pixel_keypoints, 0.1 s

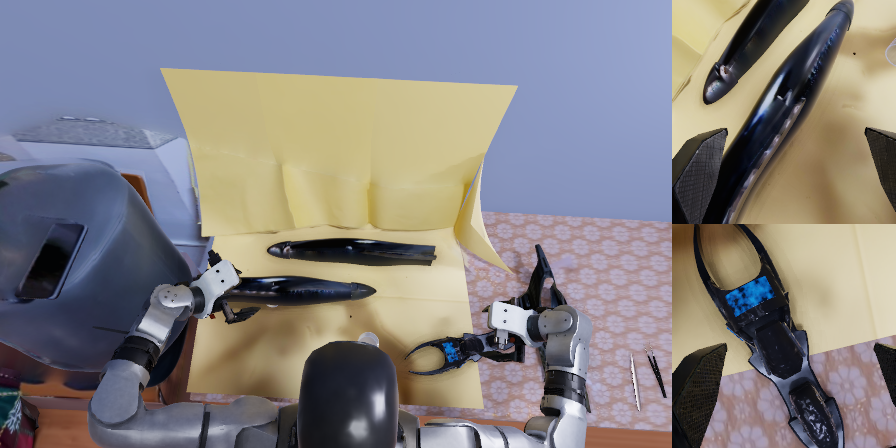R 295 214 960, -58 23 78, 22 -88 42, 82. L -169 127 927, 64 -4 77, 50 78 -38, 79. Camera 1053, 1 -44 -90

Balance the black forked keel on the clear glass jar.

R699652515649706510646631512 L357615501423635500399568503
